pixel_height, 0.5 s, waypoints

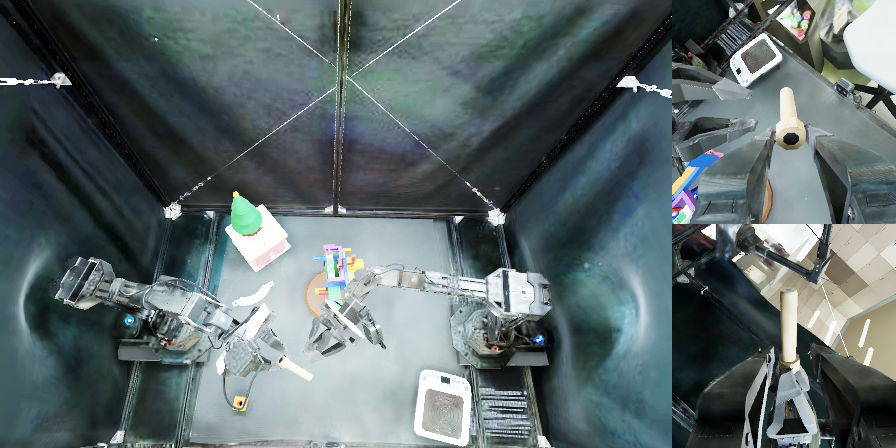R -33 863 106, -62 29 -73, 36 -73 -58, 26. L -97 845 93, 70 62 -36, -62 28 -73, 21. Camera 1256, 2 90 44, 100 -2 0

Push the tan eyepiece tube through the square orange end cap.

R309349389506503502500 L281360410500500500479
